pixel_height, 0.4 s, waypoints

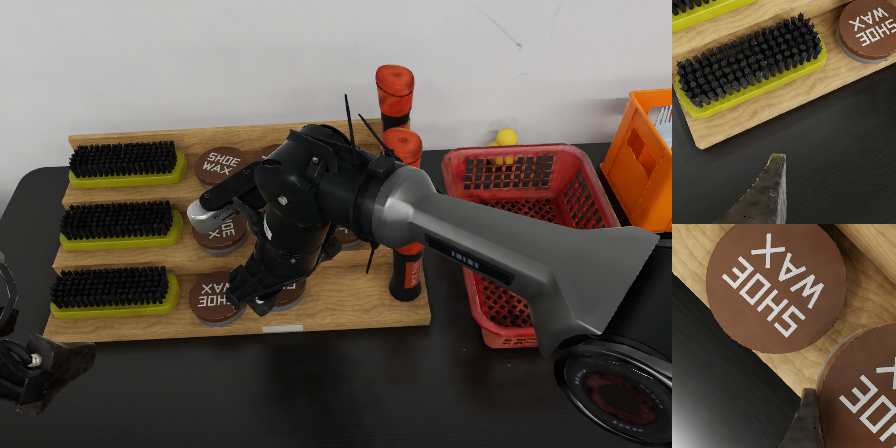R -83 508 362, -22 95 21, 69 0 72, 66. L -264 406 238, 27 78 57, 91 -1 -42, 82. Camera 569, -3 75 66, 100 4 0

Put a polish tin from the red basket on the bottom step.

R284291038500500500493 L041338163500500500501
